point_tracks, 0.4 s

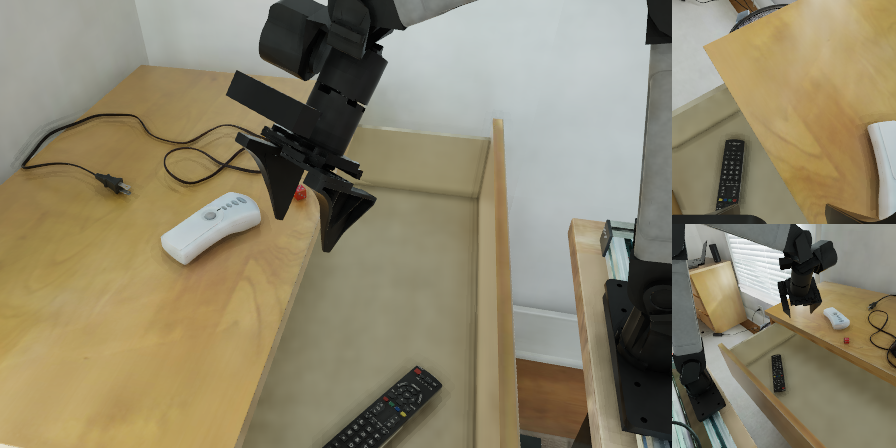R -34 2 622, -44 88 18, -71 -46 53, 74. Camera 476, 0 -78 -63
0: (353.5, 127.5, 0.601)
1: (336.0, 246.0, 0.597)
2: (278.2, 207.1, 0.647)

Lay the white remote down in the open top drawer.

0: (314.7, 109.8, 0.627)
1: (299.9, 223.6, 0.623)
2: (245.9, 188.9, 0.672)
